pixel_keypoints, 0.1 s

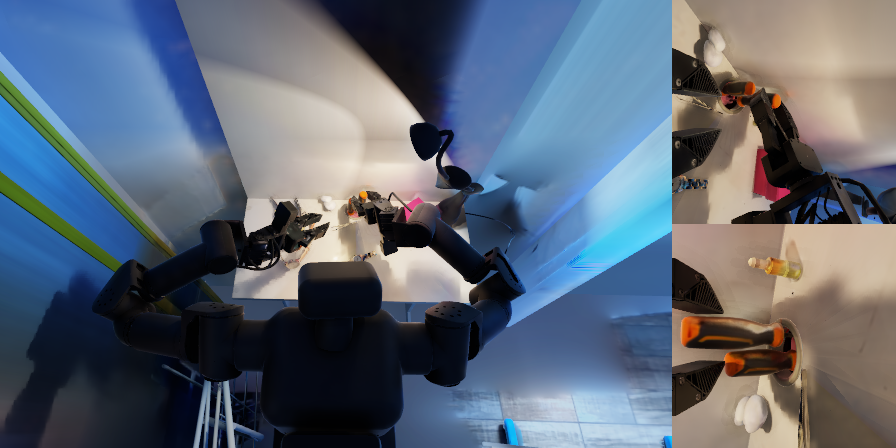R 87 -89 1283, -28 -37 88, -93 32 -17, 43. L -42 -5 1145, 66 -26 71, 65 67 -36, 29. Camera 1173, 0 -47 -88

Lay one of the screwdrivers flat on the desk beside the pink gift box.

R539479500533456499519464500 L457515500491506500481490500
